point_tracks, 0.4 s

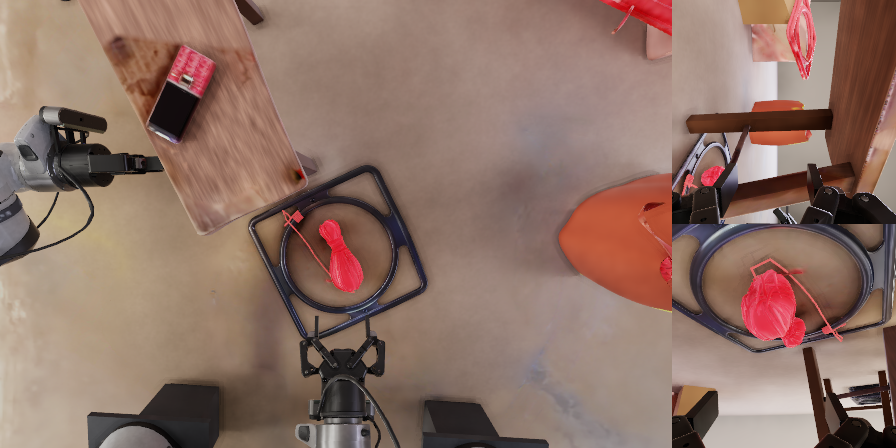R 11 172 688, -1 -87 49, -100 0 -1, 88. L -290 -105 639, 100 -3 -3, -2 13 -99, 61. Camera 828, -2 13 -99
0: (343.1, 386.0, 0.629)
1: (371.0, 315.9, 0.689)
2: (312.9, 316.2, 0.688)
10: (100.2, 165.5, 0.642)
11: (156.6, 162.8, 0.599)
12: (178.7, 164.1, 0.679)

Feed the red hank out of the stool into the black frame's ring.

0: (342.8, 386.5, 0.628)
1: (370.6, 316.1, 0.687)
2: (312.6, 316.5, 0.686)
10: (100.2, 165.5, 0.642)
11: (156.8, 162.9, 0.599)
12: (178.6, 164.2, 0.678)
